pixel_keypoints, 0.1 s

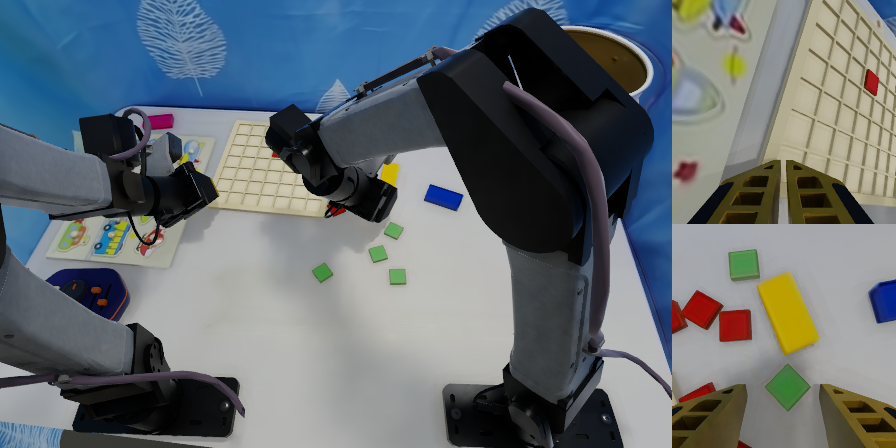R 53 -50 667, 37 6 93, 81 46 -35, 48. L -216 -50 683, 38 -8 92, 81 -44 -37, 2. Camera 555, -4 -55 -84

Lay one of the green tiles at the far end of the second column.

R508443514516445512552474509 L319461503377457504370464501
